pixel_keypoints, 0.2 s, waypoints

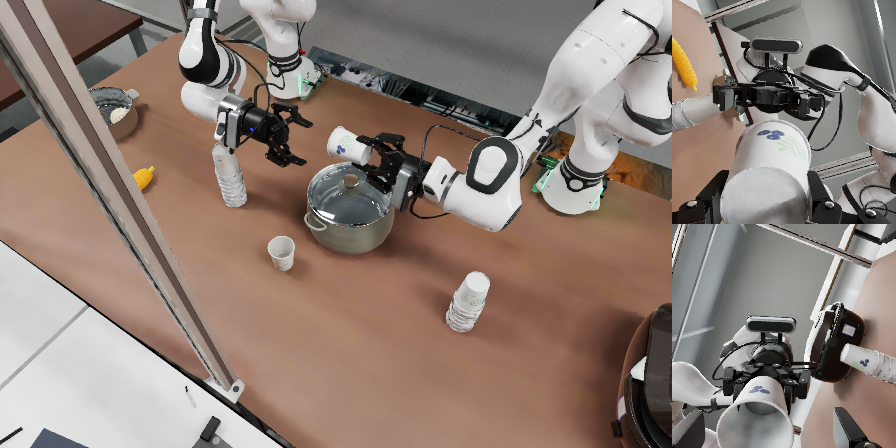R -64 -180 1045, 85 41 -33, -19 82 53, 89. L 52 -164 1027, -83 -42 37, 15 -80 -58, 56. Camera 1090, -1 -61 -80

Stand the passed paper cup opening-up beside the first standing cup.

R438343506483334503476402511 L562422503516381508513403485
